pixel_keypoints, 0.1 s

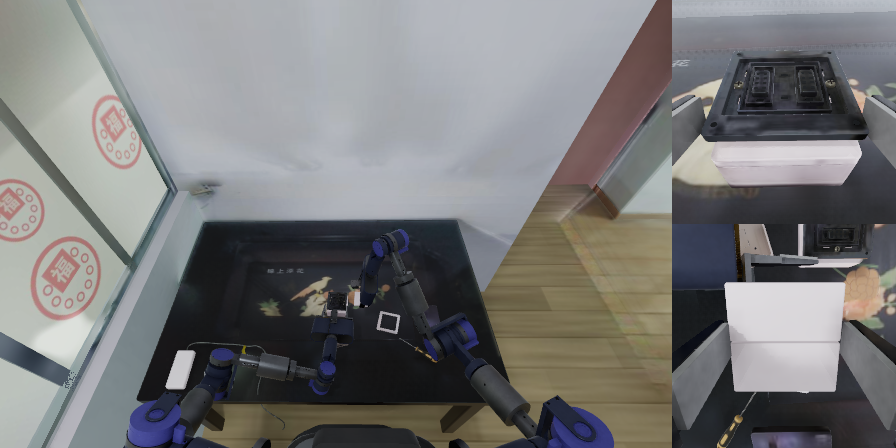R 100 278 1234, -12 66 74, 9 -74 67, 59. L 0 353 1367, 10 -43 90, 100 5 -8, 84. Camera 1316, -3 -67 -74

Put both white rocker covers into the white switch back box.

R532584500526621504527598496 L497656500513627500487624500
